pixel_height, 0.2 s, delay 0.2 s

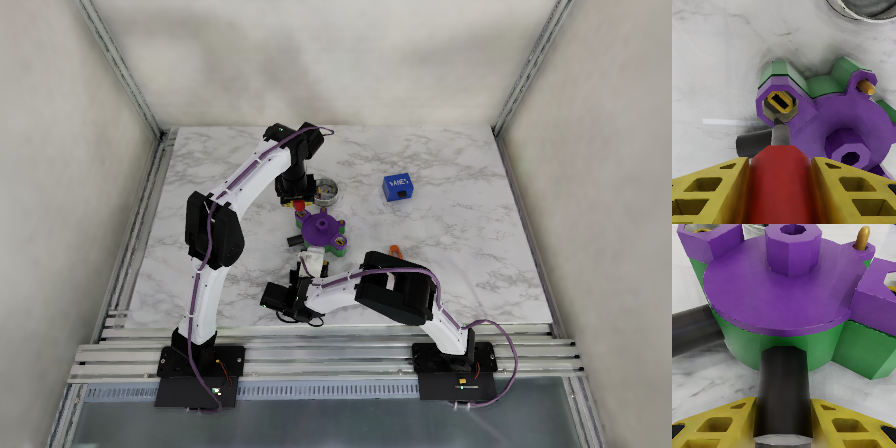R -47 918 421, 12 43 89, 99 0 -13, 26. L -89 820 546, 3 100 2, 100 -3 8, 30. Camera 943, 1 86 51, 100 -1 0

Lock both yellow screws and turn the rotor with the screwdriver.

R315262025500500500474 L299202122502500501470
